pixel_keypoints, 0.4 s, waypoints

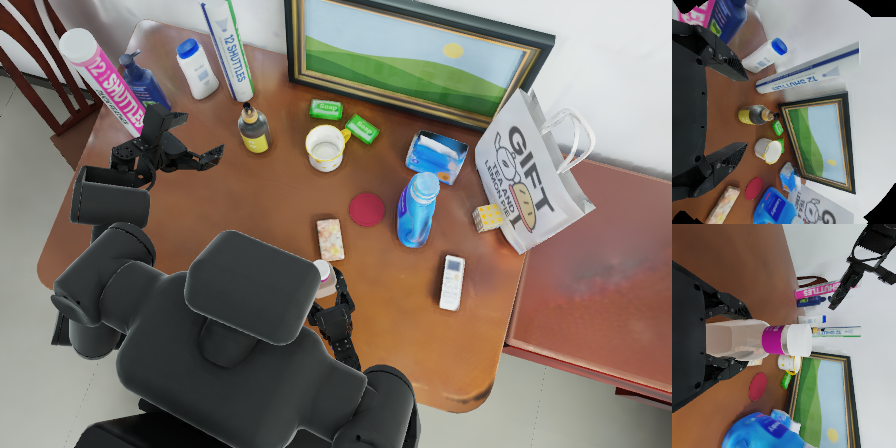R -39 113 1239, -31 -75 58, 94 -32 10, 59. L -280 -208 1186, 53 -44 73, 76 63 -16, 108. Camera 1309, 0 -27 -96

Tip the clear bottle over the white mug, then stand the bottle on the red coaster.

R503606452480539455497533451
